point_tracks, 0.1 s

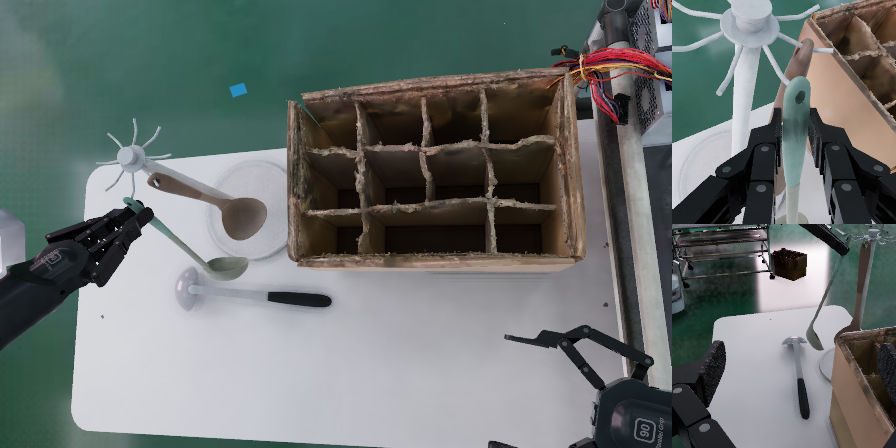R 150 157 478, -91 -14 39, 20 -97 12, 95. L -270 -15 692, 62 -59 51, 78 41 -47, 18. Camera 983, -25 -15 -96
0: (638.6, 425.8, 0.430)
1: (484.1, 451.1, 0.471)
2: (503.5, 328.1, 0.485)
10: (61.7, 268.7, 0.631)
11: (148.5, 218.6, 0.683)
12: (132.1, 207.6, 0.701)

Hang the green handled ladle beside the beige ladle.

10: (63.7, 263.4, 0.634)
11: (146.0, 211.4, 0.691)
12: (137.3, 205.6, 0.700)
